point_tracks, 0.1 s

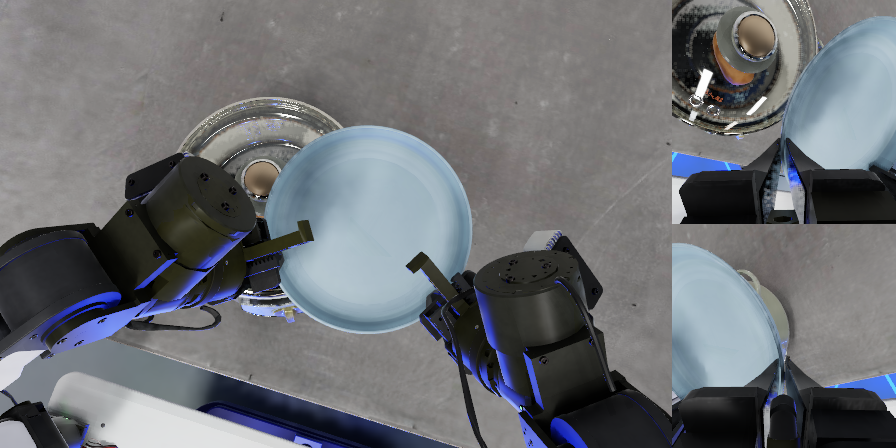R 94 72 547, -25 -20 95, 62 72 31, 4. L -60 34 557, 42 0 91, 87 -29 -41, 4. Camera 799, 0 -21 -98
0: (504.8, 353.2, 0.433)
1: (429.9, 292.4, 0.543)
2: (444.4, 309.7, 0.550)
10: (191.1, 268.9, 0.448)
11: (283.6, 256.1, 0.552)
12: (262.7, 262.9, 0.562)

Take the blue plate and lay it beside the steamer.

0: (503.9, 353.1, 0.433)
1: (421.7, 283.5, 0.539)
2: (450.7, 318.2, 0.554)
10: (190.7, 268.1, 0.449)
11: (280.8, 255.5, 0.554)
12: (263.4, 261.1, 0.562)
